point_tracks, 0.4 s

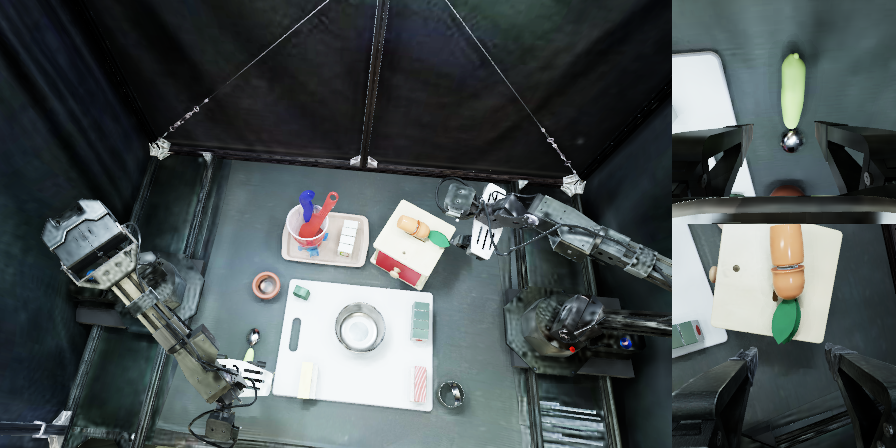R 264 13 934, -37 16 92, 35 -89 29, 52. L -197 311 941, 0 20 98, -99 -16 3, 48. Camera 1056, 1 -44 -90
0: (497.6, 220.9, 0.824)
1: (453.7, 244.9, 0.924)
2: (462.7, 215.2, 0.945)
10: (232.8, 374.7, 0.823)
11: (230.3, 364.2, 0.942)
12: (261.1, 369.7, 0.939)

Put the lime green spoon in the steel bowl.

0: (497.7, 220.9, 0.825)
1: (453.7, 245.1, 0.924)
2: (462.7, 215.1, 0.945)
10: (226.0, 372.6, 0.824)
11: (224.9, 362.3, 0.943)
12: (255.8, 368.0, 0.940)
